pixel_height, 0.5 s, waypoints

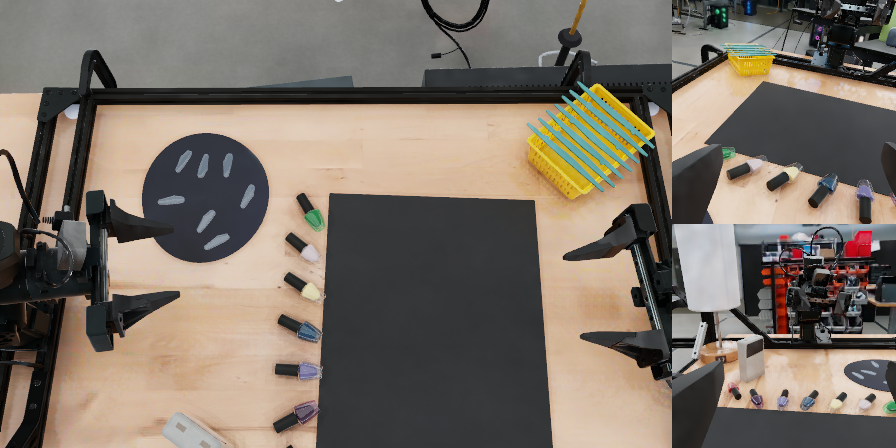R 248 665 181, -100 -5 -8, -8 1 100, 80. L -205 709 235, 97 17 17, 19 -13 -97, 79. Camera 887, -1 93 37, 100 2 0

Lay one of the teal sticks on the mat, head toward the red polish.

R586269217490500480494 L175250167487497515488
